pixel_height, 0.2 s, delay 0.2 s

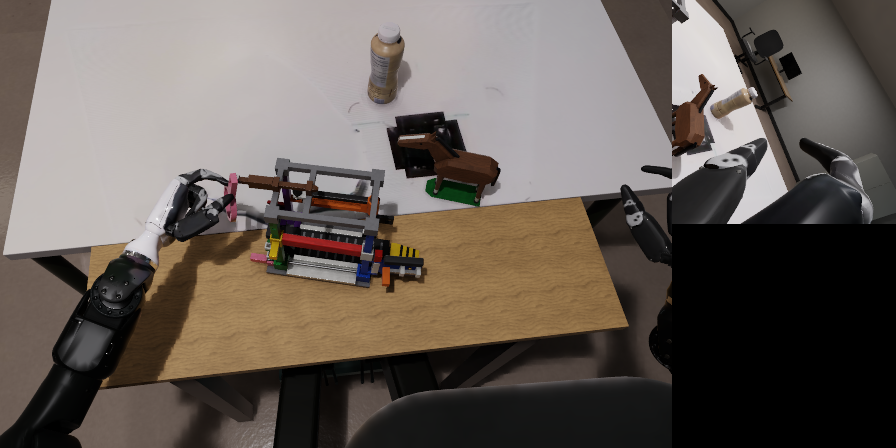R 381 556 340, -59 1 81, 36 -89 28, 26, tips -1 92 171, -1 139 178, -14 100 120, -32 100 120, -50 102 118. L -162 673 392, 96 0 28, -28 -5 96, 15, tips -1 104 162, -4 139 173, 7 102 116, 26 106 115, 44 111 111. Camera 872, 0 90 45, 100 0 0

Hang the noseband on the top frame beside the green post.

R636179316500500500502t500500500i500500500r500500500 L230188199502500500485t500500500i500500500
